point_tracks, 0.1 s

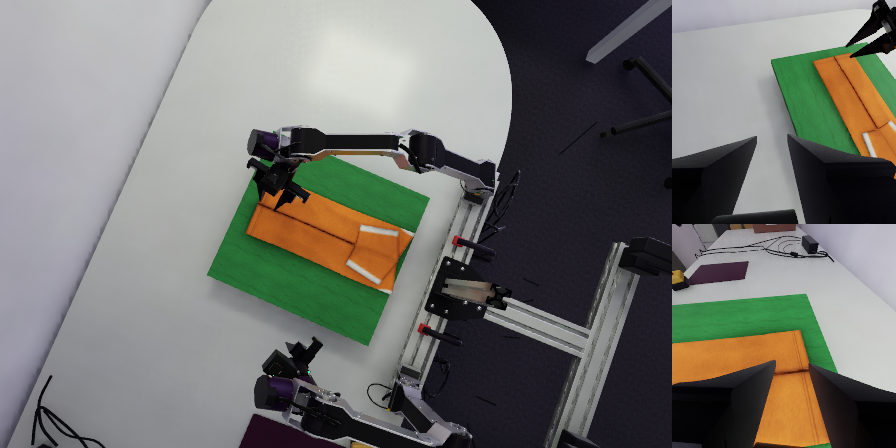R -170 -55 1085, -41 63 66, -84 -54 -1, 39. L -119 290 966, -37 -21 90, 65 -75 9, 37. Camera 1222, 1 -10 -100
0: (284.3, 168.1, 1.006)
1: (278.6, 208.5, 1.085)
2: (258.7, 195.9, 1.085)
10: (298.7, 382.3, 0.858)
11: (291.3, 343.5, 0.969)
12: (274.5, 363.1, 0.964)

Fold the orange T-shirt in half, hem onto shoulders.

0: (279.6, 165.3, 1.015)
1: (274.9, 206.2, 1.094)
2: (254.3, 194.3, 1.091)
10: (298.7, 382.3, 0.858)
11: (291.1, 343.6, 0.969)
12: (274.7, 362.9, 0.964)
